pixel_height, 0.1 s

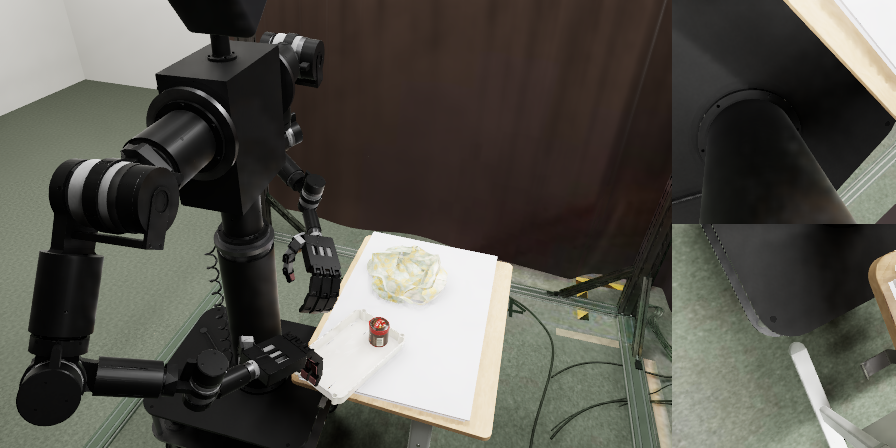R -174 1140 930, -25 49 83, 86 50 -4, 88, tips -31 89 162, 5 182 204, 0 206 179, 2 226 150. L -125 1119 1266, -73 18 -66, -57 -68 46, 88, tips -28 -96 159, 1 -189 193, -4 -211 167, -4 -229 137. Base. Camera 1244, 0 56 83, 100 0 0

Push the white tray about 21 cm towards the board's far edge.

R273375104500500500499t500500500i501500500m501501500r500500500 L300286121505504488501t500500500i500500500m500500500r500500500 B500500500
